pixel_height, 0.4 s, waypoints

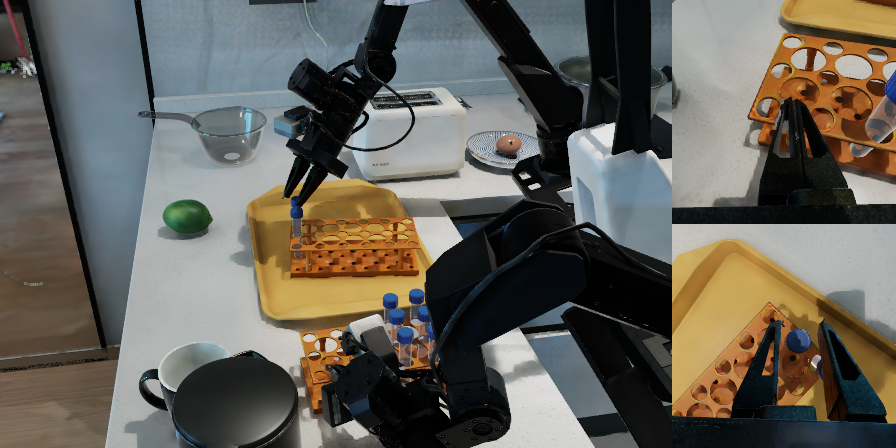R -64 520 963, -48 75 -44, -68 0 74, 25. L 1 591 628, -46 30 84, 88 4 47, 0. Camera 658, 0 51 86, 100 0 0

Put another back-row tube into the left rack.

R297209110500501500499 L342381052498499494500
